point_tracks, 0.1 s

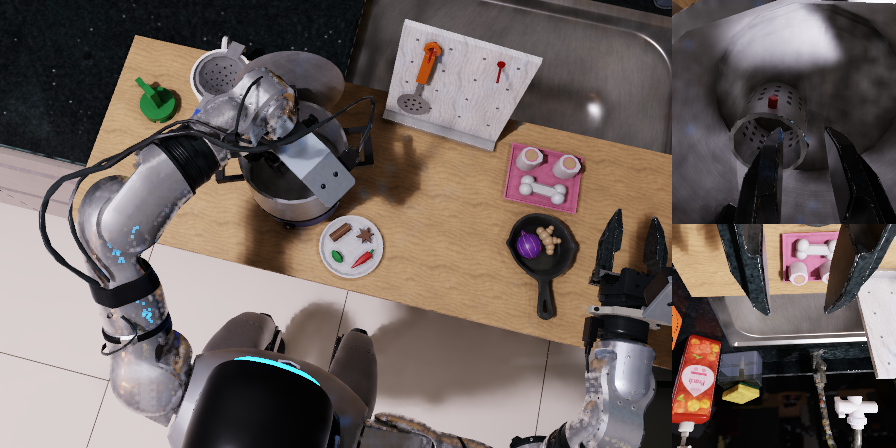R 337 -1 652, 24 -94 25, -97 -24 5, 36. L -59 -85 781, 12 27 96, -68 72 -12, 26. Camera 848, 0 -25 -97
0: (623.1, 327.7, 0.622)
1: (660.7, 228.8, 0.650)
2: (611.1, 217.0, 0.653)
10: (271.8, 121.8, 0.666)
11: (280.0, 173.0, 0.778)
12: (303.7, 148.8, 0.784)

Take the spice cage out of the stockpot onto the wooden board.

0: (623.0, 327.6, 0.622)
1: (661.0, 228.9, 0.650)
2: (610.8, 216.9, 0.653)
10: (272.1, 122.9, 0.669)
11: (286.9, 167.2, 0.783)
12: (297.2, 156.7, 0.785)
